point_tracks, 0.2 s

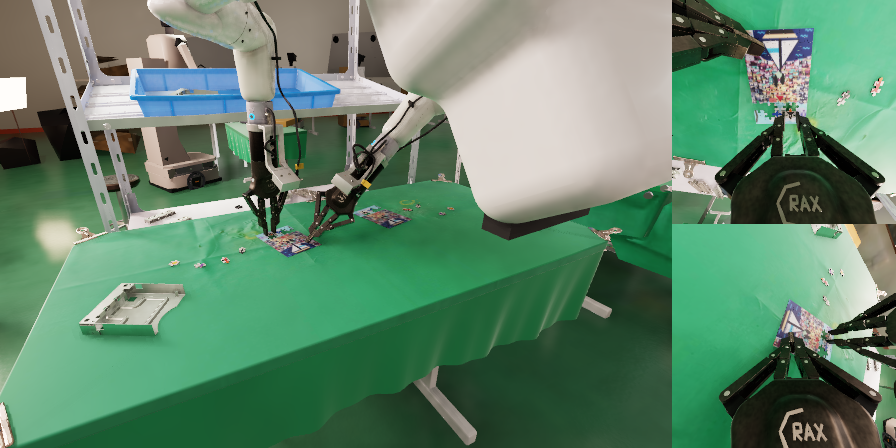R -63 35 828, -64 77 0, -76 -63 18, 0. L -169 14 871, -1 91 41, -76 26 -60, 20. Camera 381, 0 -92 -40
0: (341.4, 200.2, 0.828)
1: (312.8, 241.2, 0.827)
2: (306.6, 235.9, 0.830)
10: (265.9, 183.9, 0.822)
11: (262.5, 231.5, 0.859)
12: (276.2, 227.3, 0.883)

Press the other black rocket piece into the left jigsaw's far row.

10: (265.9, 183.9, 0.822)
11: (260.3, 232.3, 0.855)
12: (278.4, 226.7, 0.886)
